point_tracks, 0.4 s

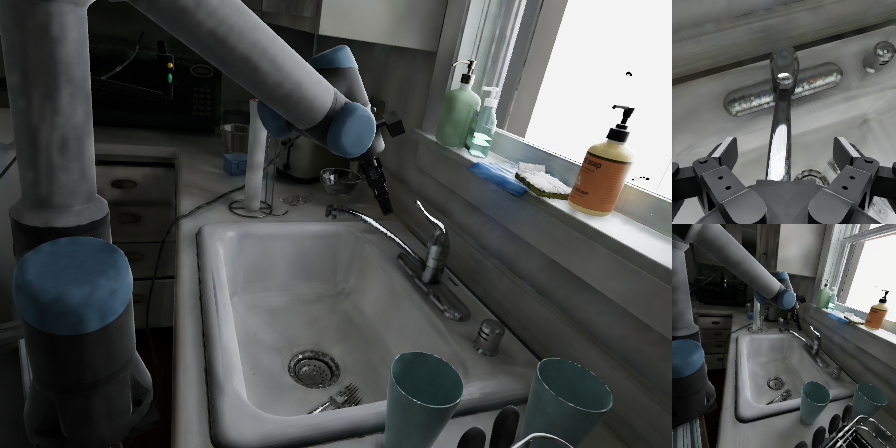R 98 -44 851, 37 84 40, 2 42 -91, 85. Camera 490, 14 -90 -42
0: (364.4, 147.7, 0.803)
1: (381.8, 192.8, 0.899)
2: (388.2, 212.5, 0.804)

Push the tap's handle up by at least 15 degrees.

0: (380.1, 152.3, 0.807)
1: (398.6, 202.9, 0.870)
2: (401.2, 209.4, 0.839)
